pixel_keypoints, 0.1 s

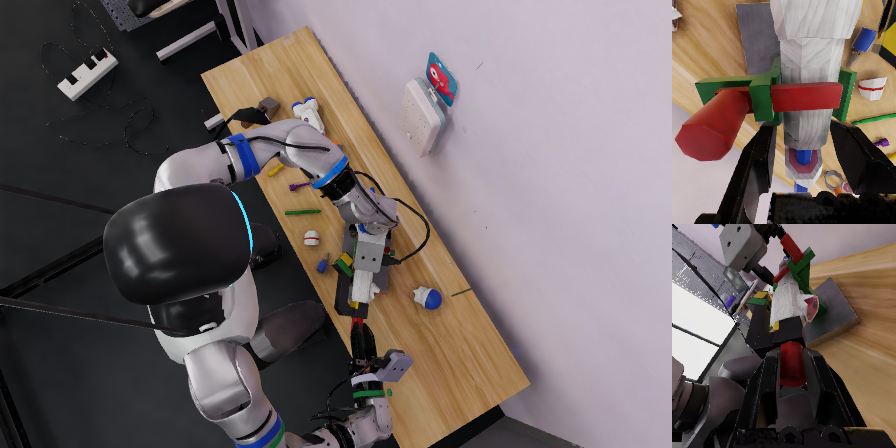R 48 200 935, -11 -87 49, 72 27 64, 19. L 63 23 995, -6 26 97, -99 -16 -1, 45. Camera 1067, 0 -27 -96

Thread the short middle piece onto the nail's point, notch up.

R534752500521654507529656493 L538494500516512501545519501
